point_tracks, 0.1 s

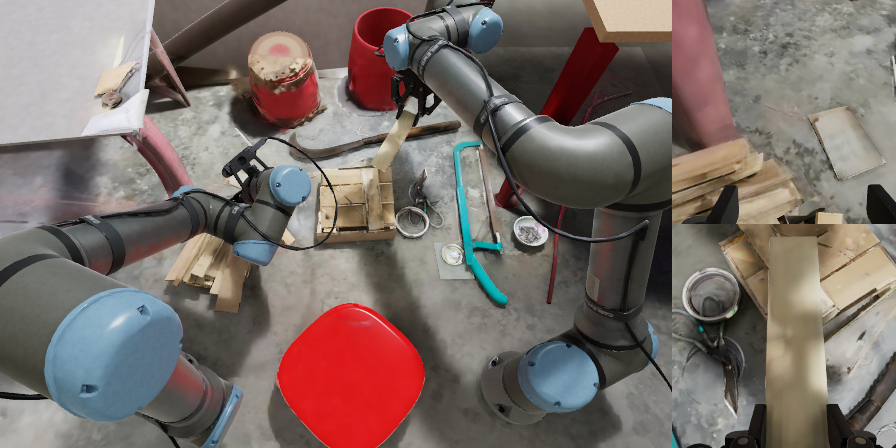R 183 -272 1046, -18 71 68, -86 -45 23, 43. L -234 -81 1014, -50 -5 86, 65 -68 34, 85. Camera 999, -1 -46 -89
0: (422.9, 73.2, 0.965)
1: (418.6, 122.9, 1.039)
2: (396.5, 113.4, 1.054)
10: (258.1, 190.4, 0.910)
11: (257.1, 177.9, 1.031)
12: (226.4, 205.4, 0.996)

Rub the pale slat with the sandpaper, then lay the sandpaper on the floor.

0: (408.4, 79.4, 0.974)
1: (399.9, 126.0, 1.051)
2: (391.5, 123.1, 1.056)
10: (258.2, 191.0, 0.911)
11: (257.2, 178.6, 1.032)
12: (226.4, 206.1, 0.997)
